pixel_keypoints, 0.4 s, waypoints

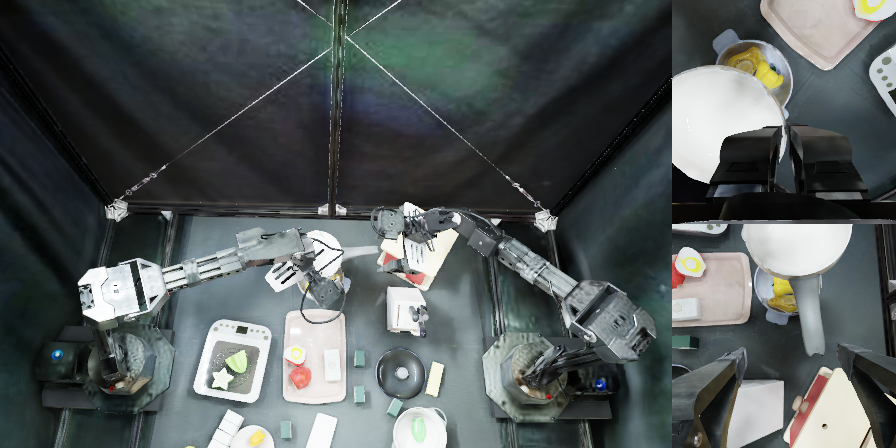R 100 65 1123, -66 33 67, 0 -90 44, 70. L -81 107 1140, 0 35 94, -77 60 -23, 1. Camera 1260, 2 -44 -90

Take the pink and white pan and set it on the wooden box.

R586518500545572500544516500 L463545495464571496469565495
